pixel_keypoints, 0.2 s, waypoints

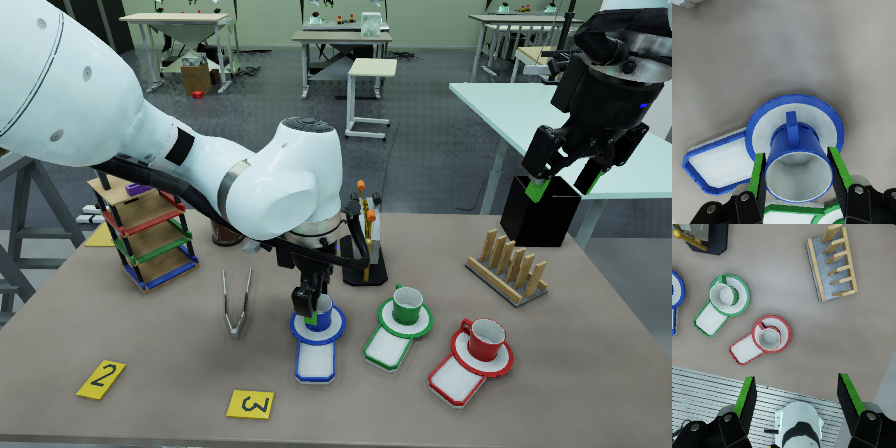R 305 -44 524, -4 72 69, 97 -14 21, 76. L -35 150 691, 0 82 57, 31 -54 78, 56. Camera 563, 1 -83 -57

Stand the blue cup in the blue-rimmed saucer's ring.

R766332500691458501748446499 L478547500485611481477637520
